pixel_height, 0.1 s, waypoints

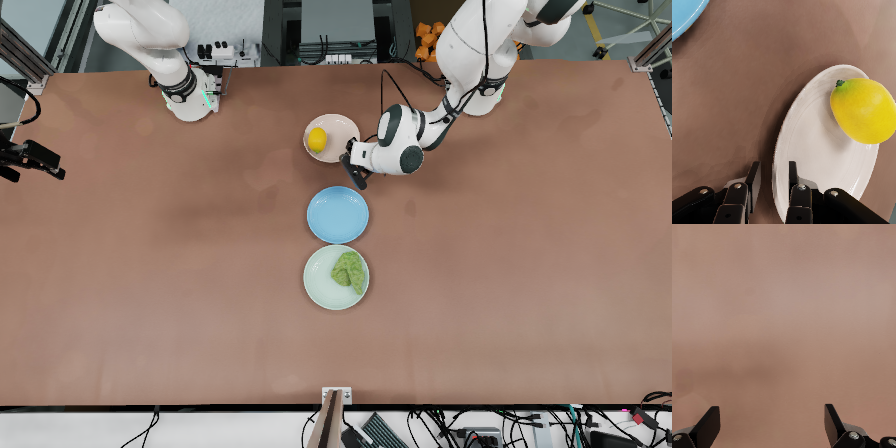R -602 583 311, 0 100 -1, -100 0 -4, 88. L 21 1012 605, -42 77 48, -50 -64 58, 26. Camera 1046, -3 94 33, 100 3 0

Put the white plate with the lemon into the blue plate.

L350155026500500500501
